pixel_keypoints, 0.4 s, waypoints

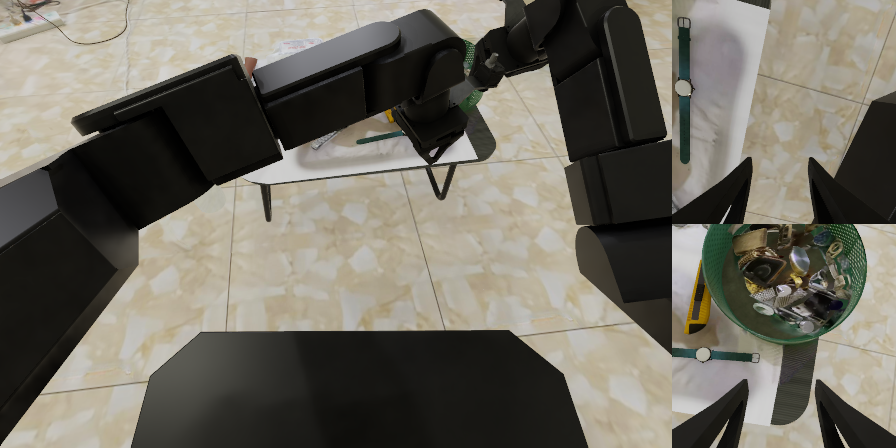R 270 -269 531, -10 -3 99, 95 -31 9, 52. L 143 -121 476, 25 40 88, 36 81 -47, 44. Base. Camera 462, -1 -49 -87

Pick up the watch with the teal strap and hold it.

R703213500633283501668268500 L590297500598406502580368498 B519507494
